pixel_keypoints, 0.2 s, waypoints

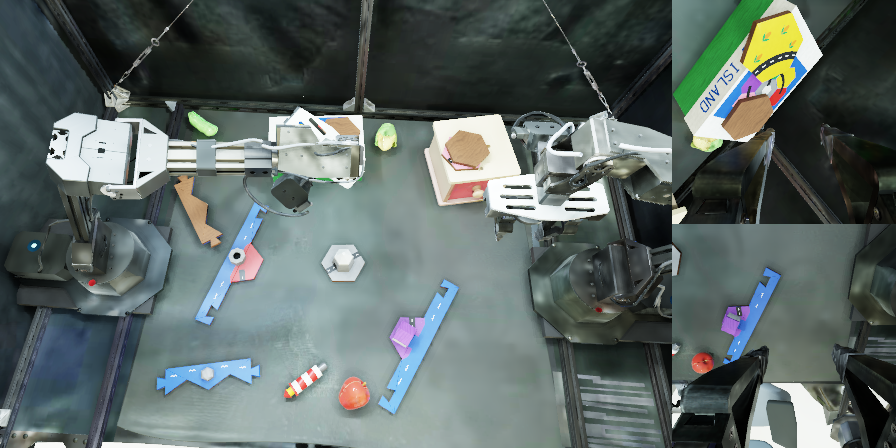R 274 16 666, 0 42 91, 100 4 -2, 50. L -40 -155 813, -29 -28 92, -69 -61 -40, 36. Camera 890, 1 -41 -91

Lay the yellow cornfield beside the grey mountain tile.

R718459500658515500707518500 L493424523462375503481411515
